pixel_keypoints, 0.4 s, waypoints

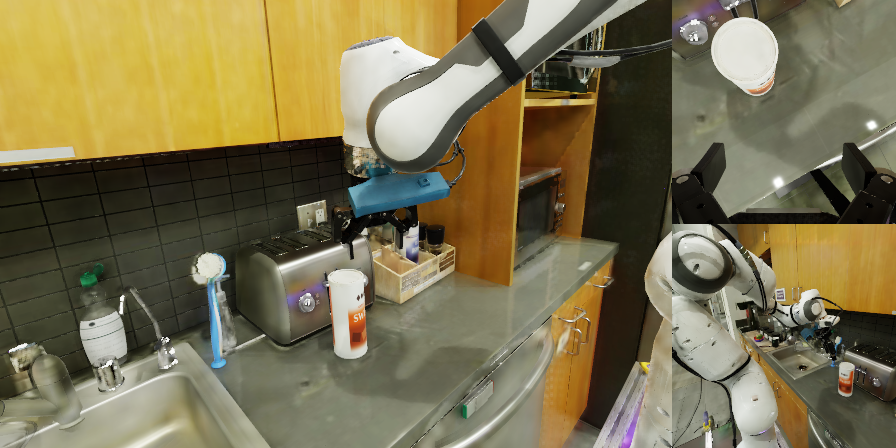R 71 51 639, 8 83 55, 97 -19 14, 87. Camera 485, -7 -96 -26

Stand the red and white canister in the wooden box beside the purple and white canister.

R485514547476572606527574535
